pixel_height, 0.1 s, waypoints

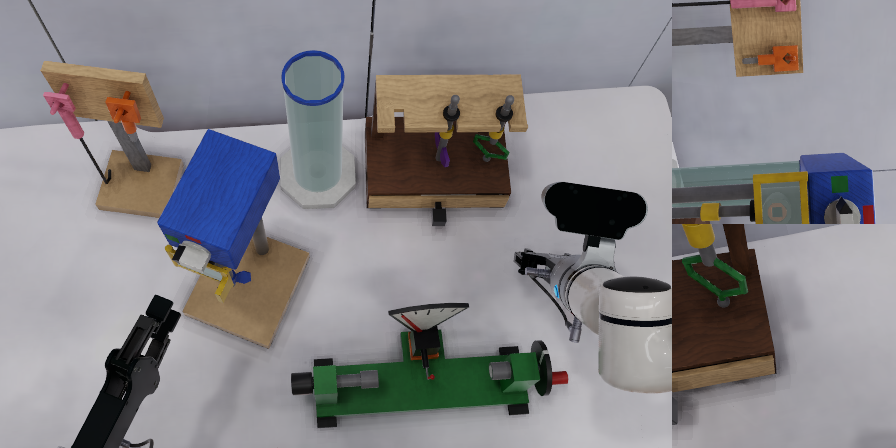R 266 851 317, 7 86 50, 99 0 -13, 43. L -163 658 187, 37 0 93, 0 -100 0, 29. Camera 914, 0 92 39, 100 0 0

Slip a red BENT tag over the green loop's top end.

R575283065505507500501 L162318256500500501501
